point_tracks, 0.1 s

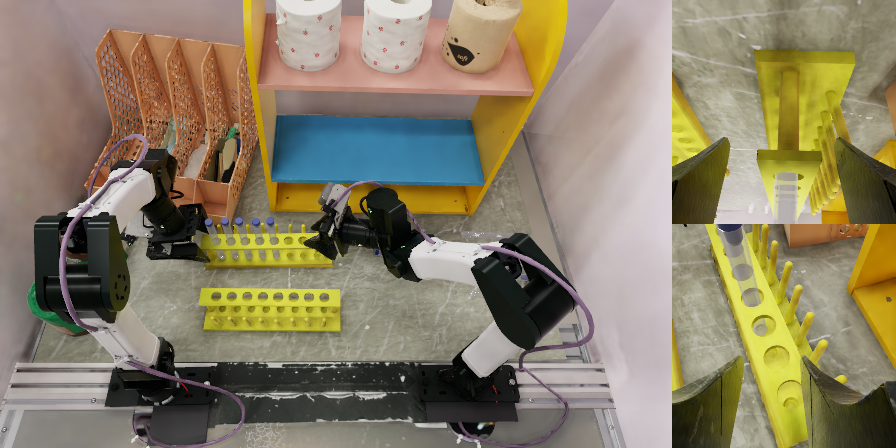R -52 22 942, -92 -14 37, 32 -79 52, 38. L -290 47 975, 10 54 84, -4 -84 55, 69. Camera 942, 4 -52 -85
0: (365.1, 243.1, 0.898)
1: (306.7, 245.5, 0.927)
2: (316.3, 223.7, 0.957)
10: (182.6, 214.9, 0.875)
11: (206.2, 228.3, 0.999)
12: (201.0, 263.4, 0.951)

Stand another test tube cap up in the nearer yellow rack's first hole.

0: (383.0, 233.1, 0.879)
1: (329.9, 247.7, 0.934)
2: (337.9, 225.2, 0.963)
10: (171.8, 205.0, 0.834)
11: (198.0, 221.3, 0.958)
12: (191.5, 257.5, 0.908)
